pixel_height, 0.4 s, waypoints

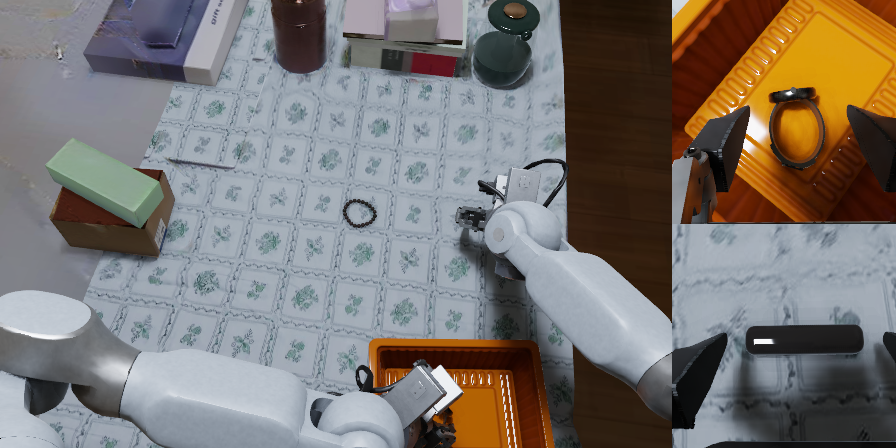R 284 984 592, 11 81 57, 98 1 -19, 97. L 147 944 241, 43 84 32, 60 0 -80, 65. Camera 1015, 0 86 51, 100 0 0

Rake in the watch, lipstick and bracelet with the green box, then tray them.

R491223007499500499501 L393381124505491496534
